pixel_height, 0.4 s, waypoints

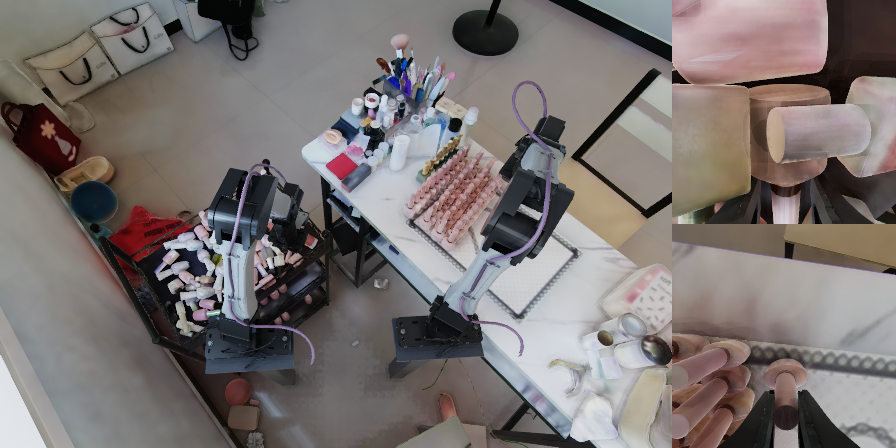R 482 855 565, 27 92 29, 75 -1 -66, 11. L -145 1049 460, 1 100 0, 95 -1 -31, 25. Camera 1067, -1 89 46, 100 1 0

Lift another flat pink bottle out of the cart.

R519182208500501499489 L291249015499500501501
